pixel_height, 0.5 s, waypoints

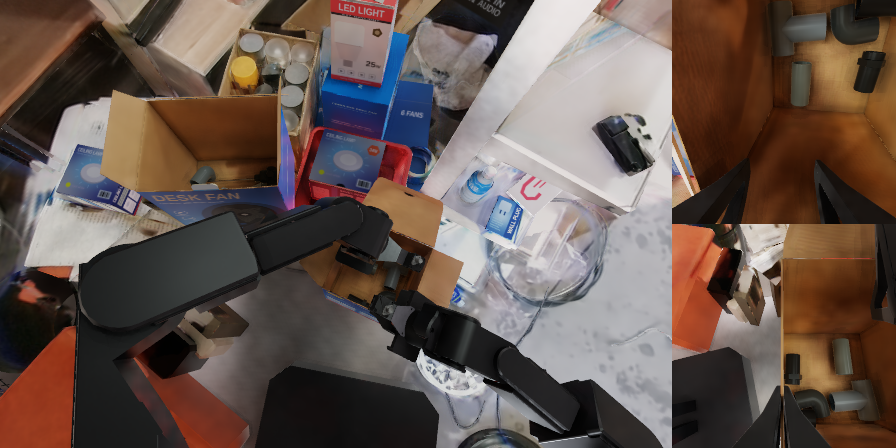R 70 669 26, -61 75 27, 42 2 91, 2. L 46 679 155, 1 99 13, -41 12 -90, 45. Camera 976, 0 96 28, 100 0 0

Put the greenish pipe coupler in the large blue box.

R377313307500500500498 L359262150500500503499
